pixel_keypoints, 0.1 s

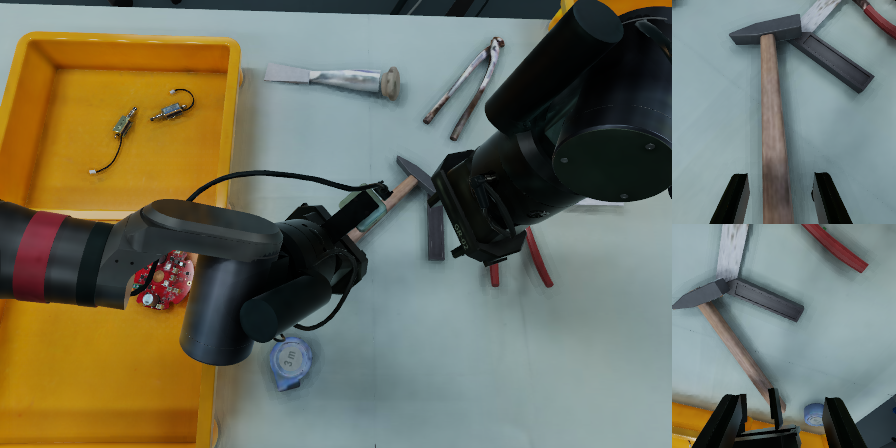R 137 3 494, -22 34 91, 35 90 -25, 54. L 12 25 579, 41 -11 90, 62 76 -20, 45. Camera 612, 3 -29 -96

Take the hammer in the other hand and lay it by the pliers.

R673439500600463500626546500 L468549506524553505493499506
